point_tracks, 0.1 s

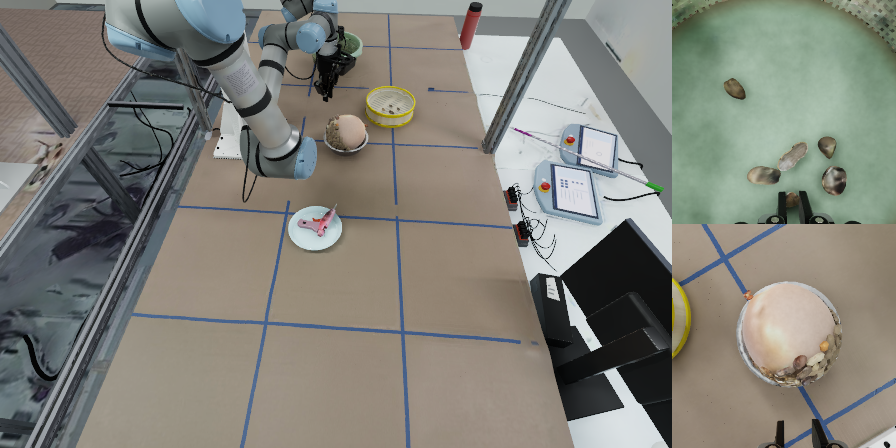R -31 -484 1306, 0 58 81, -56 67 -48, 27. L -57 -843 1797, 0 58 81, 2 81 -58, 14. Camera 995, 0 -58 -82
0: (327.2, 66.5, 1.208)
1: (331.3, 93.6, 1.317)
2: (324.2, 99.7, 1.294)
10: (324.5, 39.6, 1.700)
11: (325.1, 64.7, 1.787)
12: (325.1, 61.2, 1.807)

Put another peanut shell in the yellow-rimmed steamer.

0: (327.2, 66.5, 1.208)
1: (331.3, 93.6, 1.317)
2: (324.1, 99.8, 1.294)
10: (324.4, 38.3, 1.696)
11: (325.1, 62.8, 1.788)
12: (325.1, 60.7, 1.800)
